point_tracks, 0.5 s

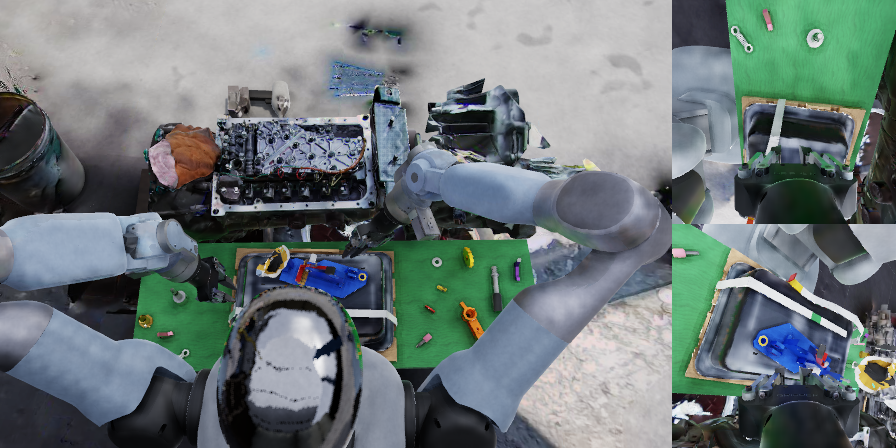R 29 69 1137, -52 53 67, -78 1 -62, 22. L -225 153 1117, 33 42 85, -5 -89 46, 27. Camera 1726, 1 -38 -92
0: (380.5, 226.6, 1.056)
1: (356.4, 254.8, 1.150)
2: (341.9, 255.8, 1.124)
10: (202.2, 276.1, 1.016)
11: (233.0, 284.2, 1.128)
12: (232.1, 304.7, 1.106)

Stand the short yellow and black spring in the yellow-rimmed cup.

0: (395.3, 229.2, 1.067)
1: (384.7, 257.7, 1.169)
2: (371.0, 265.1, 1.146)
10: (197.3, 291.7, 1.021)
11: (213.3, 301.0, 1.138)
12: (217.7, 320.5, 1.116)
